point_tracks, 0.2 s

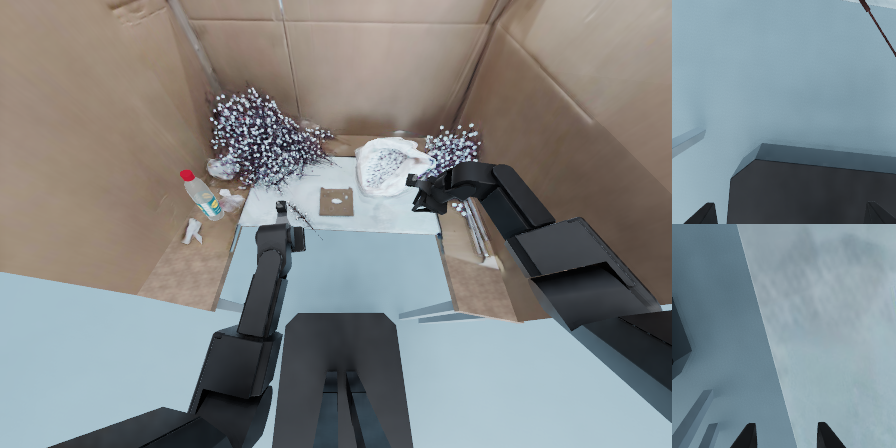R 256 -57 602, -32 30 90, 29 -87 39, 23. L -142 57 582, -5 17 98, 99 -10 6, 57. Base. Camera 676, 0 -49 -87
0: (447.9, 188.7, 0.494)
1: (415.1, 212.0, 0.593)
2: (416.7, 200.7, 0.610)
10: (280.8, 239.0, 0.464)
11: (302.7, 241.2, 0.584)
12: (277.6, 243.8, 0.579)
base: (0.000, 0.000, 0.000)

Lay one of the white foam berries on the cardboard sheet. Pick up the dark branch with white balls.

0: (447.9, 188.7, 0.494)
1: (415.1, 212.1, 0.593)
2: (416.7, 200.6, 0.610)
10: (280.9, 239.0, 0.464)
11: (302.9, 241.1, 0.584)
12: (277.5, 243.8, 0.579)
base: (0.010, 0.002, 0.001)
